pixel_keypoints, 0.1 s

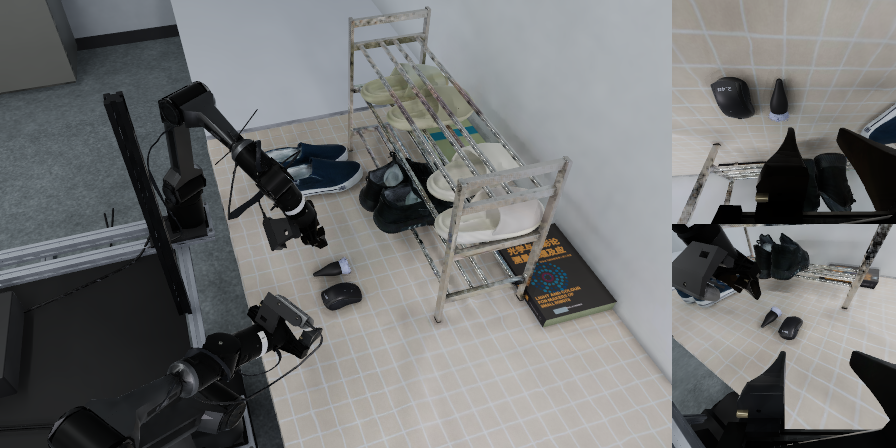R -72 194 1099, 56 -12 82, 75 49 -44, 81. L -44 23 1274, 38 49 79, -32 -73 60, 56. Camera 1037, 0 -69 -72

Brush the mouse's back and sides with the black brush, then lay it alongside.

R425670500446622501484667499 L455468499472489501482528498
